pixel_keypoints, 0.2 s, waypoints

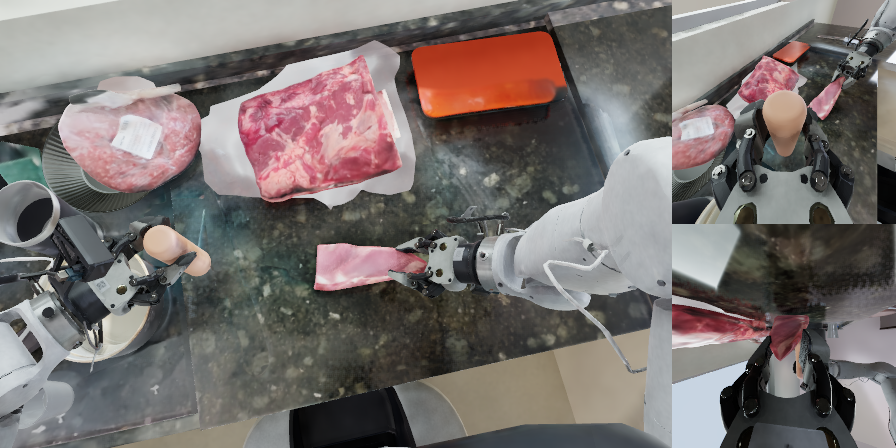R 100 63 786, -72 5 69, -19 94 -27, 38. L -210 24 655, 74 -57 37, 66 73 -20, 45. Camera 845, 0 -27 -96

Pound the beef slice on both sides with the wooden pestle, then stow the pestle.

R632564520573544529568591531 L258611500346535507337518493
